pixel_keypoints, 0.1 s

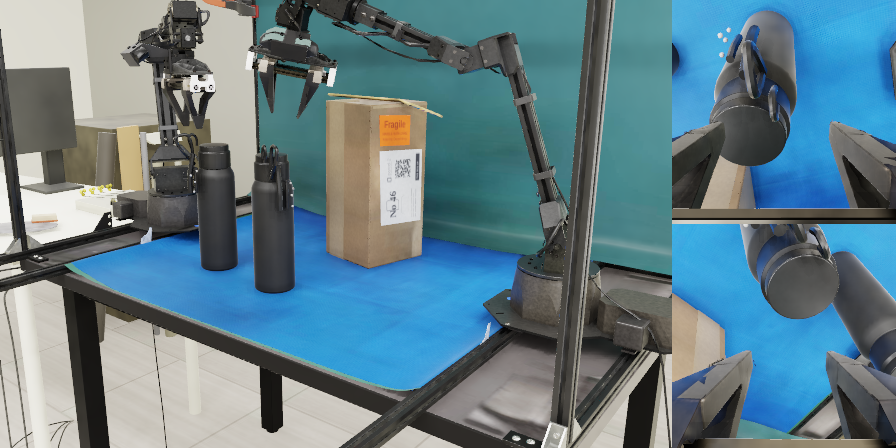R -89 -202 1178, -19 90 41, -98 -19 -2, 41. L -287 -202 1316, 0 97 24, -57 -20 80, 59. Camera 438, 0 -97 -25

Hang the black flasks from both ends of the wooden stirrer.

R436248485448353492417352479 L352254500348345500364350500
